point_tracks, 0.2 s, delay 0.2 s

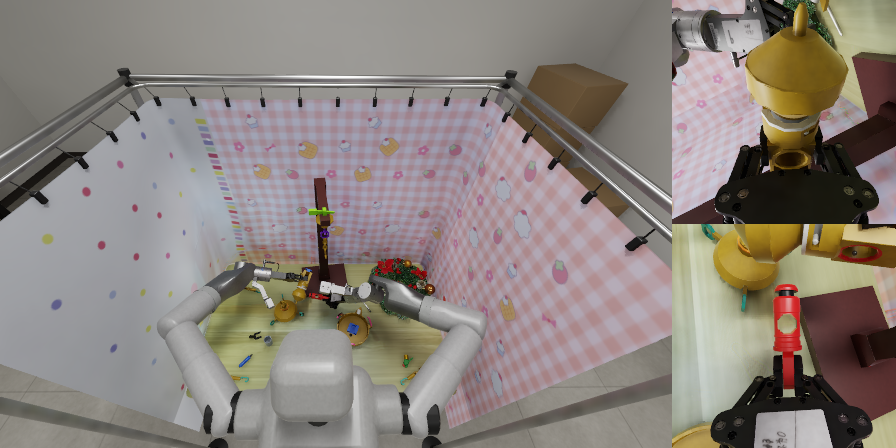R -42 316 1135, -68 26 68, 13 -88 46, 9. L -137 232 1122, 97 16 19, -23 35 91, 36. Camera 1173, 1 -69 -72
0: (346.0, 296.2, 1.053)
1: (325.5, 301.7, 1.128)
2: (326.6, 294.9, 1.142)
10: (274.6, 275.6, 1.100)
11: (302.7, 280.3, 1.148)
12: (304.3, 278.1, 1.097)

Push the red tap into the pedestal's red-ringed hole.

0: (347.4, 293.2, 1.048)
1: (326.6, 295.2, 1.129)
2: (327.8, 290.6, 1.137)
10: (274.6, 275.7, 1.100)
11: (302.9, 280.1, 1.143)
12: (304.1, 278.4, 1.103)
